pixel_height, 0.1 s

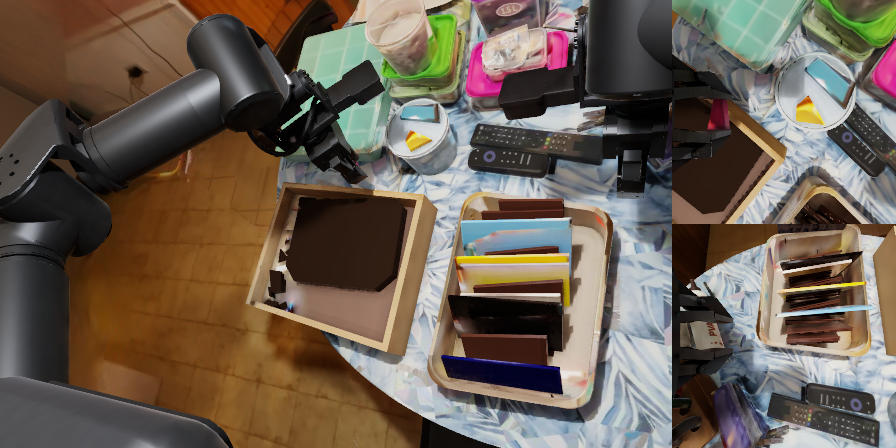R 71 582 257, -6 97 -22, 27 23 93, 32. L -313 594 390, 0 100 0, 35 0 -94, 37. Camera 743, -47 79 39, 86 51 0

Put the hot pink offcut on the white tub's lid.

R632177161500500500501 L360158146500505500483
